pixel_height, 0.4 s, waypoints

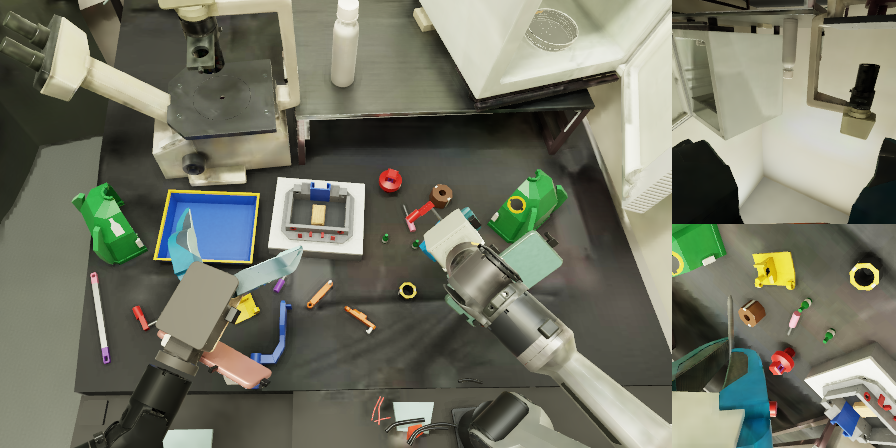R 222 676 345, 15 81 57, -74 47 -48, 4. L -98 557 275, 37 -8 93, -93 4 37, 36. Camera 846, 4 89 46, 100 -5 0

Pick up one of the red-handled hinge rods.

R407193220525437453496 L296224222463496467501
